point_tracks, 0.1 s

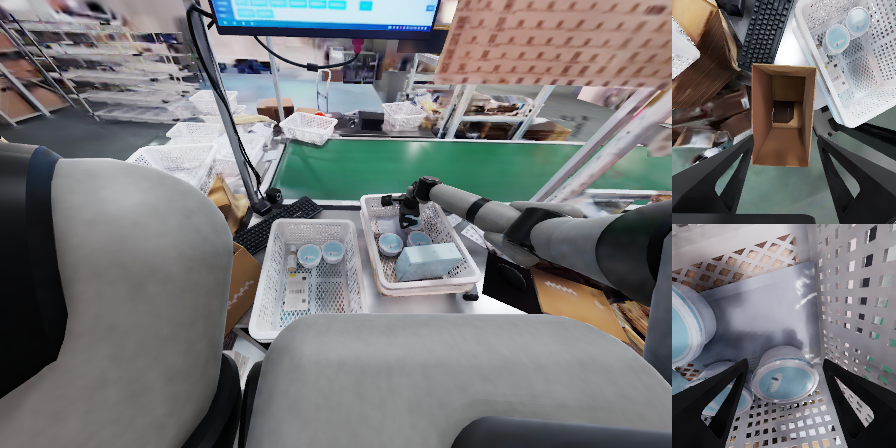R 280 -24 786, -2 58 82, 18 -80 57, 89. L -383 43 403, 14 43 89, 90 32 -29, 77. Base. Camera 677, 2 -69 -73
0: (413.1, 198.5, 0.687)
1: (403.4, 228.9, 0.755)
2: (402.7, 208.3, 0.817)
10: (82.7, 218.6, 0.296)
11: (172.3, 252.3, 0.389)
12: (144.0, 236.2, 0.417)
base: (0.000, 0.000, 0.000)

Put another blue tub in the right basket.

0: (414.7, 192.1, 0.666)
1: (404.5, 224.0, 0.733)
2: (403.7, 203.1, 0.795)
10: (82.7, 218.6, 0.296)
11: (172.4, 252.4, 0.389)
12: (143.9, 236.2, 0.417)
base: (0.000, 0.000, 0.001)
